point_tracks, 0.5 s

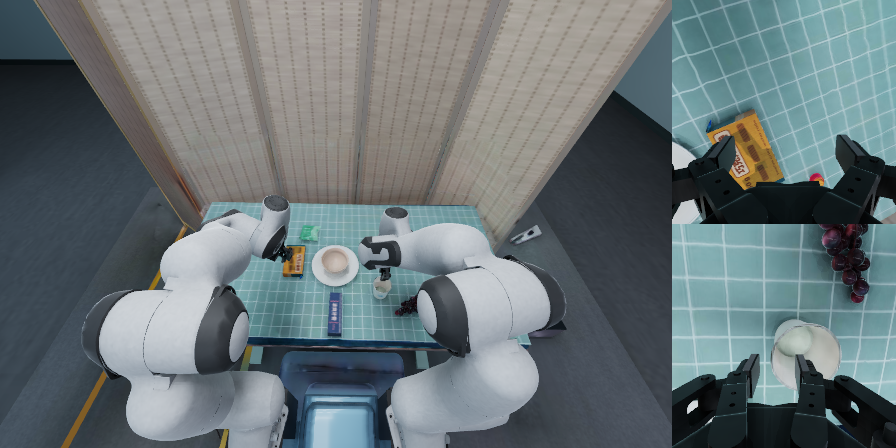R 184 194 1063, 0 70 71, -2 71 -70, 32. L -241 119 1029, -22 55 81, -91 -41 2, 84. Camera 1061, 0 -63 -78
0: (387.1, 254.4, 0.978)
1: (382.2, 268.1, 1.081)
2: (383.6, 279.2, 1.045)
10: (273.7, 239.5, 0.933)
11: (260.0, 249.7, 1.031)
12: (284.9, 261.1, 1.028)

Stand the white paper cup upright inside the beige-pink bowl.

0: (387.6, 254.2, 0.976)
1: (382.8, 267.9, 1.079)
2: (384.2, 279.0, 1.043)
10: (271.4, 241.9, 0.922)
11: (258.8, 252.2, 1.022)
12: (283.8, 263.6, 1.017)
